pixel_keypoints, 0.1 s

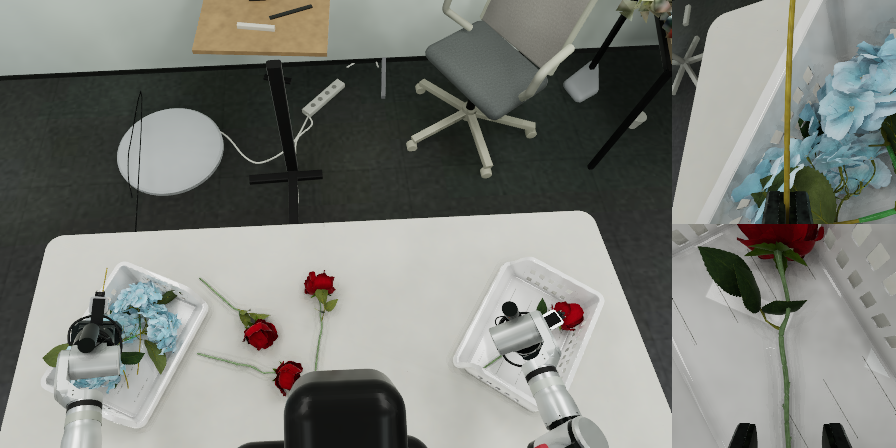R 505 314 1300, 38 28 88, 46 77 -45, 36. L -627 274 1278, -35 -14 92, 93 8 37, 0. Camera 1417, 0 -46 -89

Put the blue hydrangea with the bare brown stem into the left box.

R684668500 L263681512271656510266656512
